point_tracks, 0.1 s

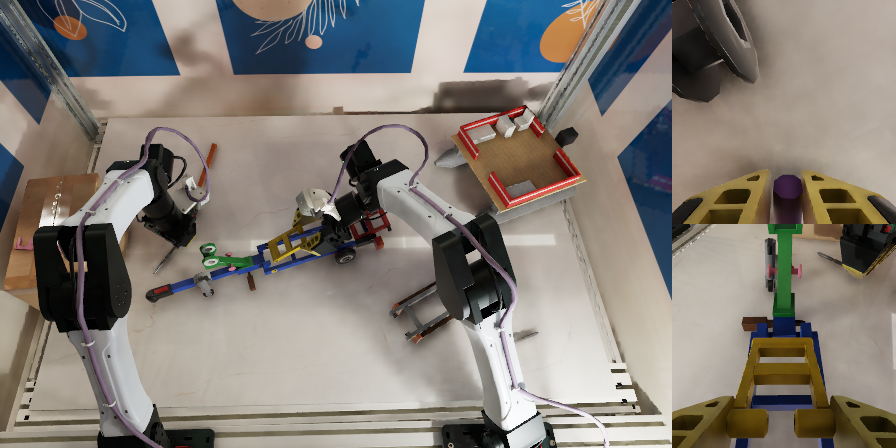R -68 23 911, -85 47 24, -33 -82 46, 47. L -335 28 996, 2 45 89, 88 42 -24, 14. Camera 905, 0 -48 -88
0: (353.8, 206.5, 0.882)
1: (307.1, 249.9, 0.895)
2: (297.1, 221.8, 0.926)
10: (162.0, 210.7, 0.889)
11: (188.1, 240.4, 0.992)
12: (175.8, 233.8, 1.000)

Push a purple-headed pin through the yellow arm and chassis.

0: (353.8, 206.5, 0.882)
1: (303.7, 240.3, 0.905)
2: (300.3, 230.8, 0.916)
10: (157.8, 204.2, 0.867)
11: (181.9, 233.2, 0.972)
12: (174.4, 229.2, 0.977)
